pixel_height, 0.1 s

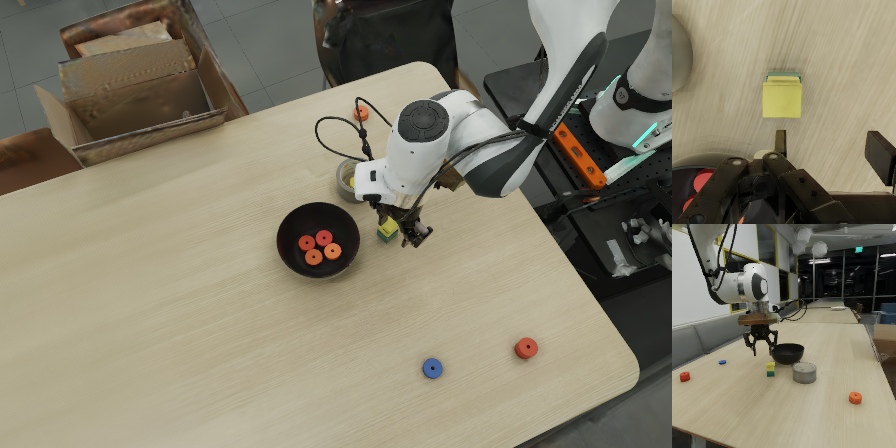R 111 869 427, -1 100 1, 68 1 -74, 58. Camera 958, -1 89 46, 100 1 0

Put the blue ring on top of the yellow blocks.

R402247092499500500499
